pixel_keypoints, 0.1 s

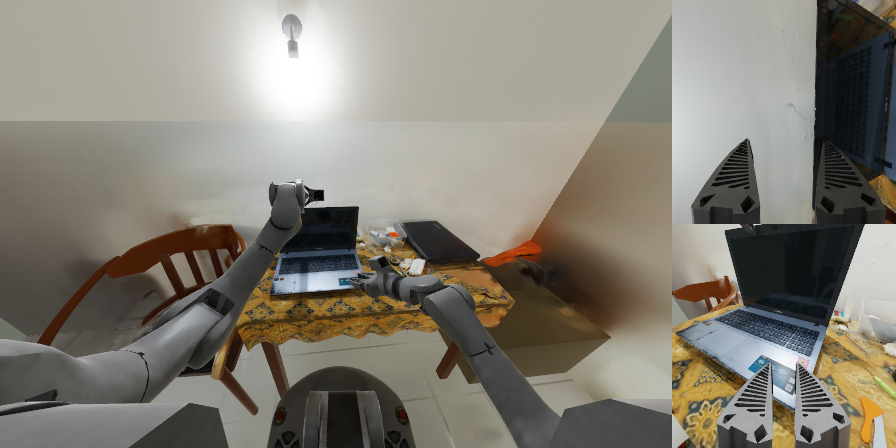R 80 220 768, -47 13 87, 83 -28 49, 42. L -151 -118 817, -9 -13 99, 3 99 13, 120. Base. Camera 621, 0 -87 -50

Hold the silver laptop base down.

R539589503515588507525581499 L463456530466478525465435527 B500500500
